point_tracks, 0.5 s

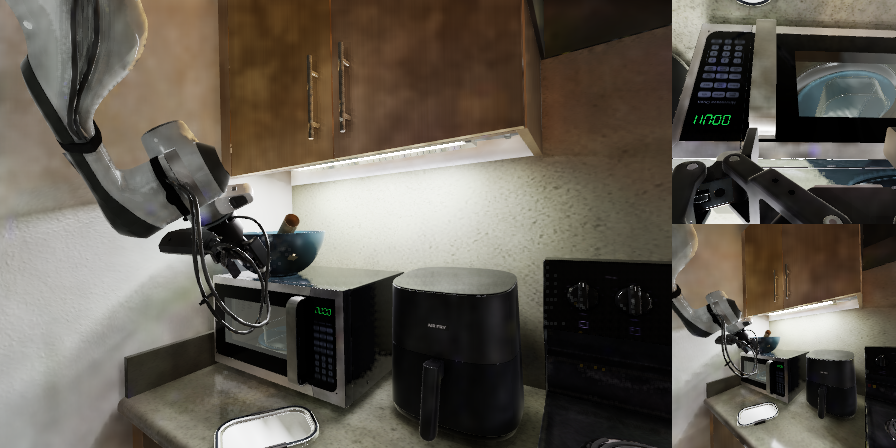R -183 119 716, 32 81 48, -84 1 54, 90. Camera 425, -2 -100 0
0: (226.0, 234.5, 0.658)
1: (270.8, 280.3, 0.686)
2: (235.6, 276.3, 0.745)

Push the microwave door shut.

0: (221.6, 235.3, 0.645)
1: (267.1, 282.4, 0.673)
2: (231.0, 278.7, 0.731)
